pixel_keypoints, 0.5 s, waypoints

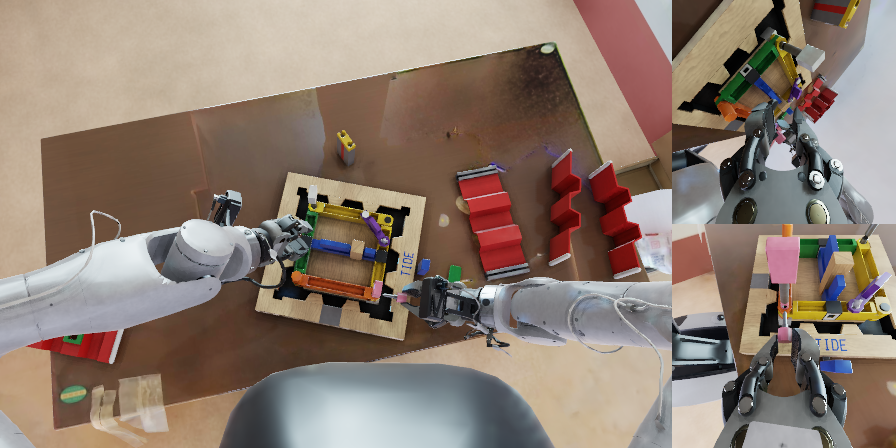R 134 143 943, -86 -1 52, 17 -95 27, 18. L -60 16 882, 54 -15 83, 47 -76 -44, 20. Camera 1005, 0 -28 -96

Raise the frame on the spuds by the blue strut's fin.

R631620500569619503570604498 L433493527476496538469530515
